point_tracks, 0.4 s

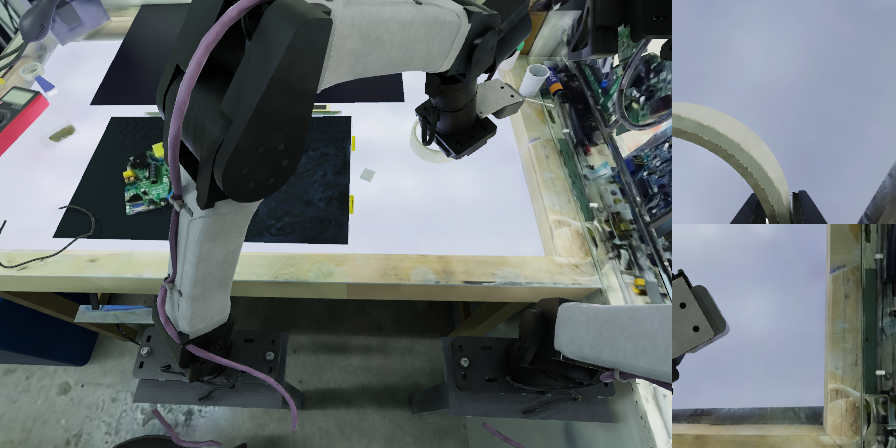R 301 -182 374, 4 2 100, 100 1 -4, 90. L 192 -119 575, 32 32 89, 48 76 -45, 9. Camera 549, -4 -49 -87
0: (753.1, -35.4, 0.254)
1: (570.5, 50.1, 0.377)
2: (678.9, 48.9, 0.372)
10: (453.0, 103.5, 0.469)
11: (461.0, 156.2, 0.569)
12: (449.6, 144.1, 0.582)

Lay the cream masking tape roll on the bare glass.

0: (753.2, -35.4, 0.254)
1: (570.5, 50.1, 0.377)
2: (679.0, 48.8, 0.372)
10: (477.6, 124.9, 0.473)
11: (479.8, 173.3, 0.574)
12: (472.5, 164.4, 0.583)
